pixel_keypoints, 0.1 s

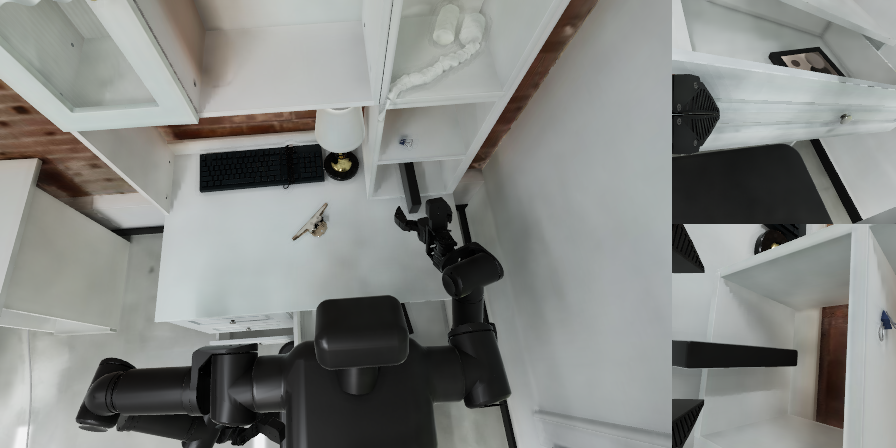R 246 -64 1169, -17 -53 83, 98 -20 7, 108. L -110 493 1168, 62 -27 74, 6 95 29, 0. Camera 1199, -2 -36 -93

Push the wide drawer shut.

L437747515465716513465709513
